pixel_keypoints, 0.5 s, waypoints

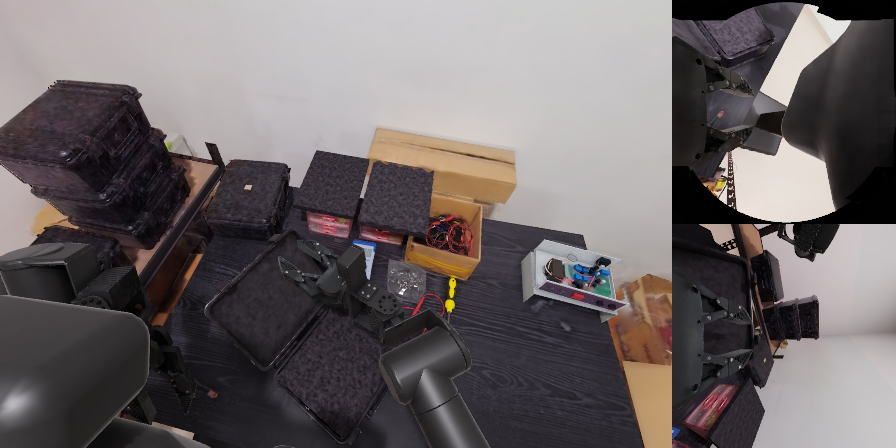R -92 60 674, -75 -39 53, 65 -59 49, 51. L -293 329 547, 20 93 30, -97 24 -9, 59. Camera 861, 0 -59 -81

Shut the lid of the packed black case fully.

R489563537438544533461510532 L309697500313787501355770500
